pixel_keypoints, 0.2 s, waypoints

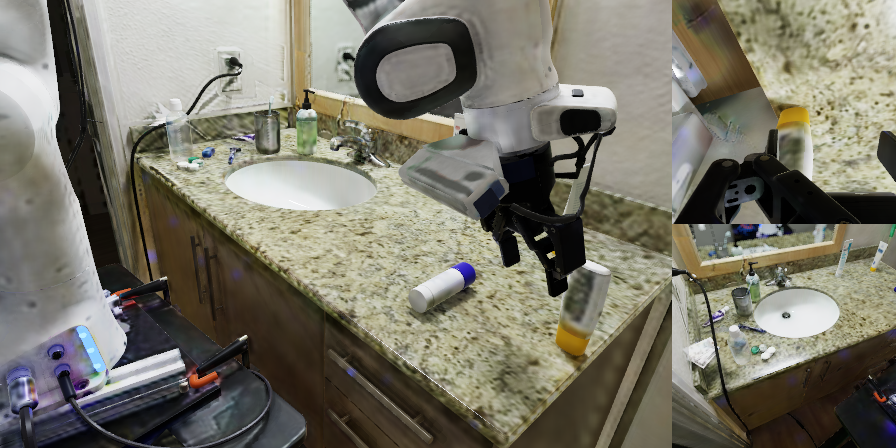R 233 59 517, 34 84 42, -31 -33 89, 73. Camera 373, 2 -90 -43

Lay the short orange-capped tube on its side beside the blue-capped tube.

R660464460731610463674551476
